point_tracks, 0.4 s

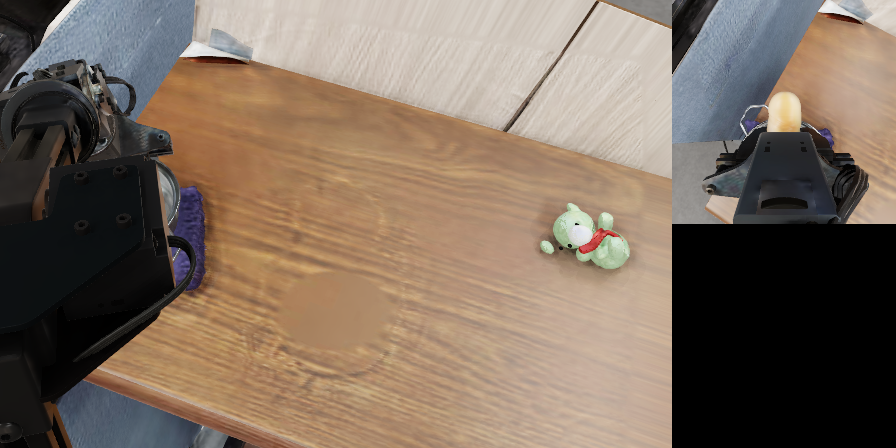R -176 -46 666, -6 19 98, 99 -12 8, 31. Camera 589, 0 -57 -82
0: (76.5, 118.8, 0.548)
1: (80.6, 169.3, 0.664)
2: (145.3, 162.1, 0.668)

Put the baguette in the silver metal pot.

0: (79.0, 126.0, 0.554)
1: (74.8, 176.3, 0.669)
2: (154.7, 167.3, 0.674)
